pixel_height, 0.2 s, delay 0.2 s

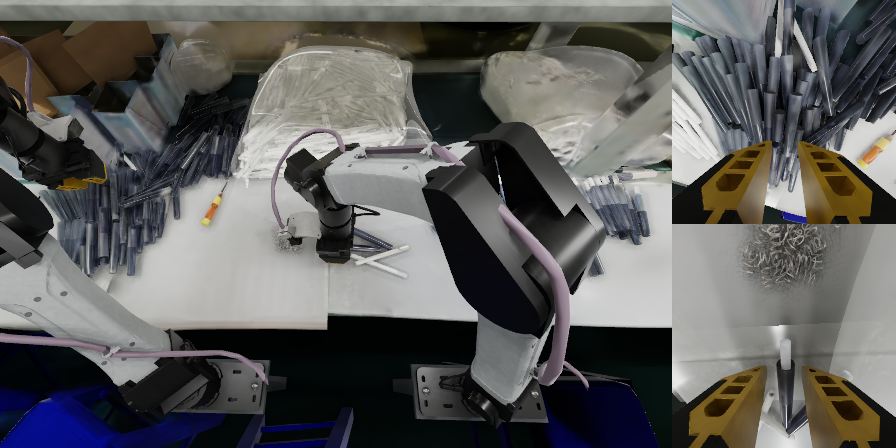R -4 560 250, 1 100 -1, 7 1 100, 33. L -496 461 353, -5 98 17, 94 -1 35, 25. Camera 573, -1 88 48, 100 1 0

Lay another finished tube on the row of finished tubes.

R336247013500500500496 L088179115500500500499
